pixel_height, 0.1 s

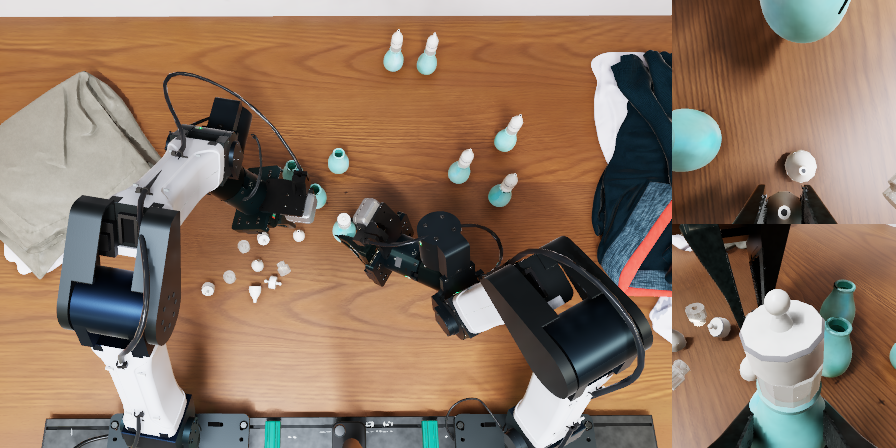R 23 840 283, -80 36 48, 51 0 86, 26. L -68 857 308, 54 84 -9, -19 2 -98, 18. Camera 908, 1 94 33, 100 -1 0

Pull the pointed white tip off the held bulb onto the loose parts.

R347231069500500500490 L286224031497500502486
